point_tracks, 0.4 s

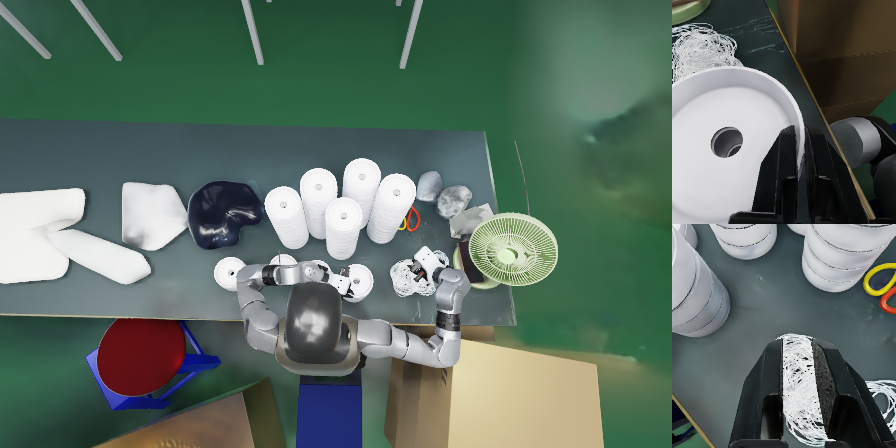R 237 127 1006, -49 -18 86, 71 -65 27, 16. L 48 220 993, 75 49 44, -38 87 -32, 4. Camera 1155, 1 -35 -94
0: (441.5, 276.9, 0.904)
1: (408.2, 268.7, 1.001)
2: (415.7, 260.7, 1.011)
10: (321.6, 279.5, 0.939)
11: (350.4, 299.2, 0.989)
12: (353.2, 291.9, 0.996)

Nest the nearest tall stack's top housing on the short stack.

0: (441.5, 276.8, 0.904)
1: (408.1, 268.7, 1.001)
2: (415.8, 260.5, 1.011)
10: (321.5, 279.4, 0.941)
11: (350.5, 298.5, 0.991)
12: (352.8, 292.4, 0.998)
